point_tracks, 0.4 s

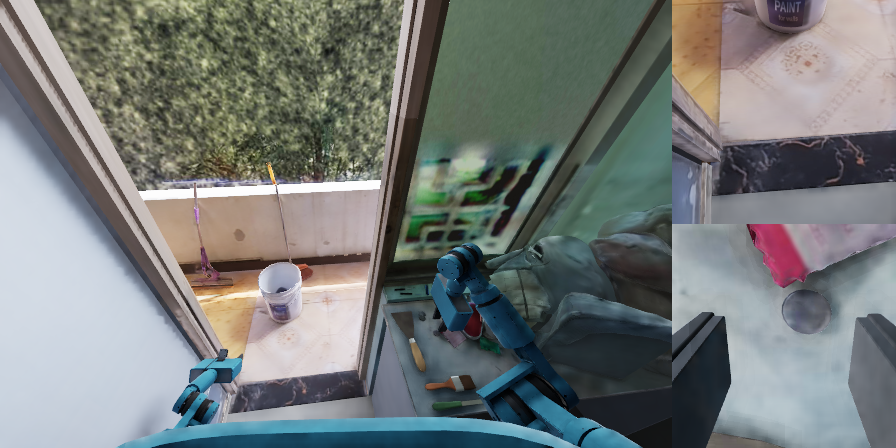R 338 320 743, 1 82 57, 4 57 -82, 36. L -421 535 914, -2 18 98, 100 0 2, 72. Base. Camera 742, -1 -82 -57
0: (450.1, 298.9, 0.674)
1: (436.4, 314.6, 0.766)
2: (443.6, 330.5, 0.720)
10: (215.9, 371.3, 0.796)
11: (242.4, 357.6, 0.915)
12: (219.2, 358.0, 0.913)
base: (0.000, 0.000, 0.000)

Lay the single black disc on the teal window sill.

0: (450.5, 300.5, 0.672)
1: (436.9, 316.1, 0.763)
2: (443.7, 332.1, 0.717)
10: (216.0, 371.3, 0.796)
11: (242.5, 357.6, 0.915)
12: (219.3, 357.9, 0.913)
